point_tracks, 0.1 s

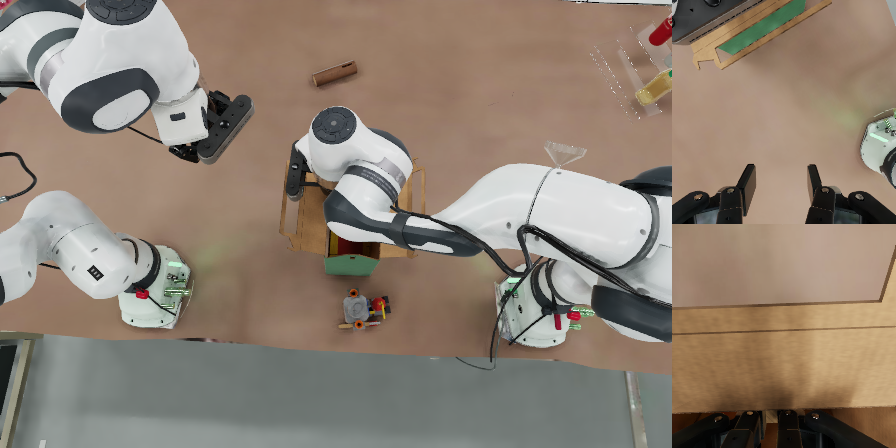R 3 -60 945, 2 26 97, 7 -96 25, 13. L -237 -152 767, -1 26 97, -52 82 -23, 48. Camera 1114, 1 -26 -96
0: (336.3, 180.9, 0.829)
1: (336.8, 205.6, 0.941)
2: (337.8, 192.6, 0.949)
10: (193.1, 113.0, 0.651)
11: (203.5, 159.6, 0.759)
12: (224.4, 132.4, 0.774)

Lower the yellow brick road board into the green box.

0: (334.1, 179.1, 0.842)
1: (334.1, 201.0, 0.955)
2: (334.7, 193.2, 0.960)
10: (193.1, 113.1, 0.651)
11: (203.5, 159.8, 0.759)
12: (224.5, 132.4, 0.774)
